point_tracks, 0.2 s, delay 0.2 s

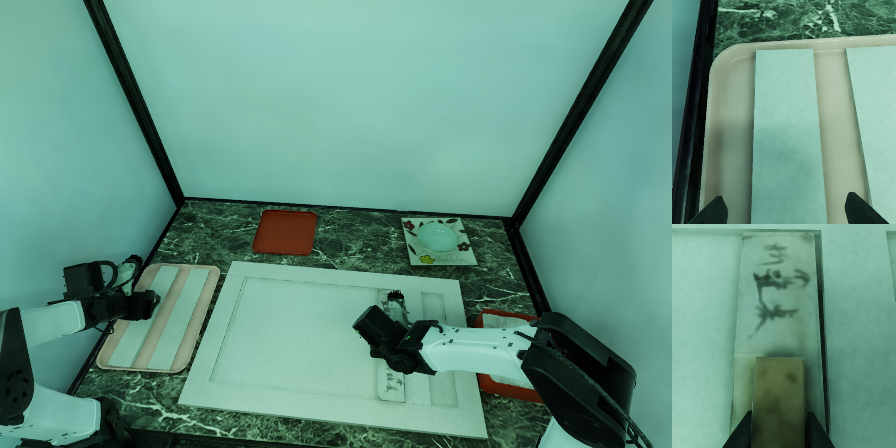R 132 270 822, 6 13 99, 99 8 -7, 29. L -493 191 872, 5 6 100, 100 8 -6, 72. Camera 817, 1 -70 -72
0: (396.1, 347.4, 0.704)
1: (380.4, 334.9, 0.824)
2: (400.8, 337.0, 0.821)
10: (109.8, 307.0, 0.752)
11: (160.6, 300.3, 0.869)
12: (125.9, 297.0, 0.874)

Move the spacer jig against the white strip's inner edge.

0: (397.1, 348.9, 0.711)
1: (383.7, 335.5, 0.831)
2: (399.2, 337.2, 0.828)
10: (113.9, 313.9, 0.765)
11: (163.4, 307.1, 0.882)
12: (129.4, 304.0, 0.887)
